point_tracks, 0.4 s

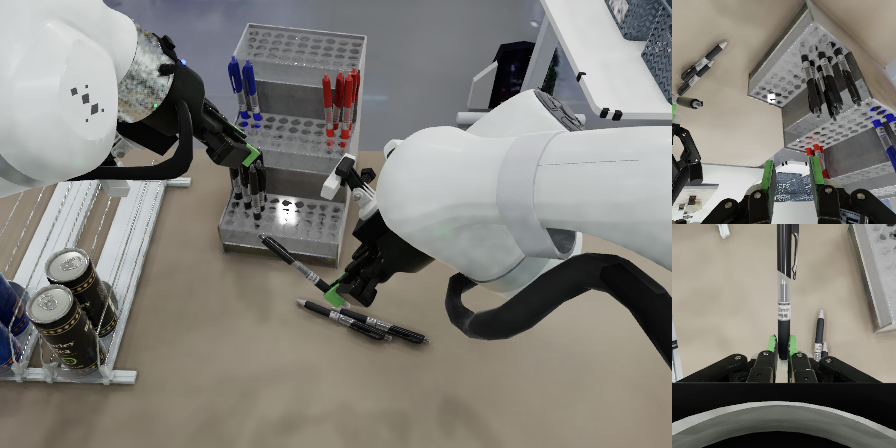R 2 84 717, -58 52 63, 29 -59 76, 10. L -113 -94 703, 46 27 85, -54 -67 51, 33. Camera 719, 2 -65 -76
0: (400.4, 243.0, 0.642)
1: (334.2, 299.7, 0.705)
2: (341.1, 283.5, 0.728)
10: (174.3, 102.8, 0.601)
11: (233.2, 134.1, 0.716)
12: (253.4, 160.3, 0.689)

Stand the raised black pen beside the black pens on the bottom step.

0: (412.5, 234.4, 0.642)
1: (319.7, 272.6, 0.681)
2: (321.8, 260.7, 0.696)
10: (170.0, 91.7, 0.515)
11: (240.9, 133.1, 0.628)
12: (261.3, 163.9, 0.599)
